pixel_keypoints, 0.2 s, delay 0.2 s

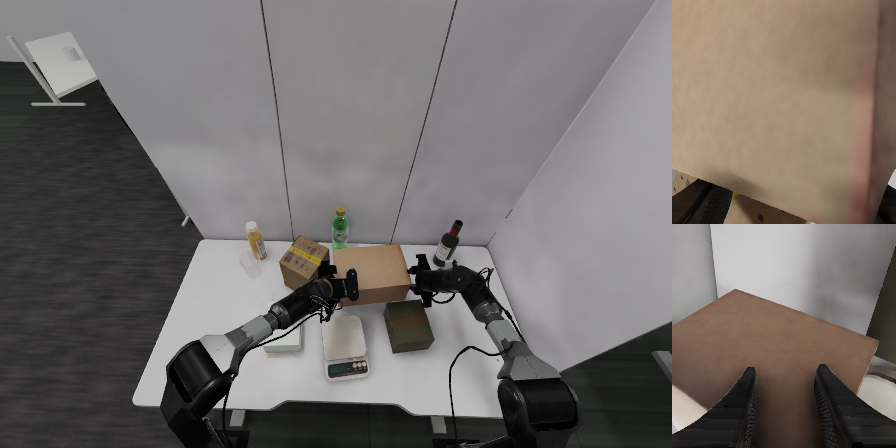R 220 164 863, -37 13 92, 8 99 -10, 30. L -8 175 861, 20 7 98, 10 99 -10, 61. Camera 956, 1 -66 -75

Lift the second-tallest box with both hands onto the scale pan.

R588621438559603446561624445 L478627428496632435494592432
